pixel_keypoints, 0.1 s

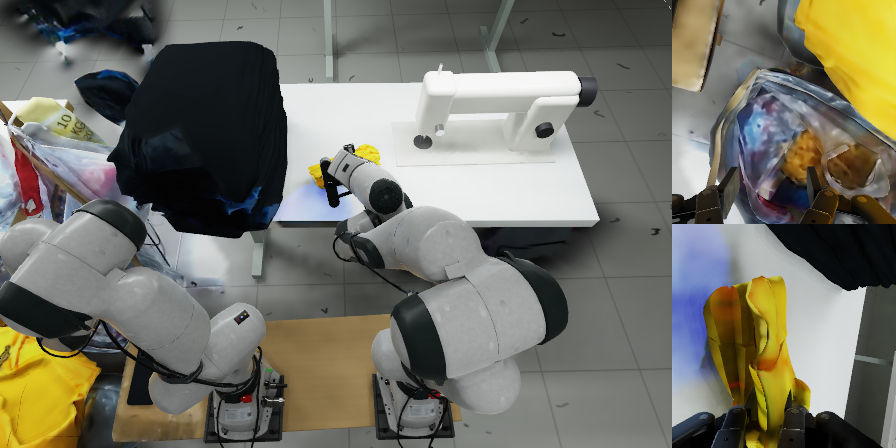R 29 -169 1083, -20 -33 92, -20 -91 -37, 24. L -721 259 1135, -18 43 89, -92 24 -30, 61. Camera 1696, -2 -48 -88

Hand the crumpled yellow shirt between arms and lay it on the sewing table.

R523440515514433511512423520 L240616503244637503270625502
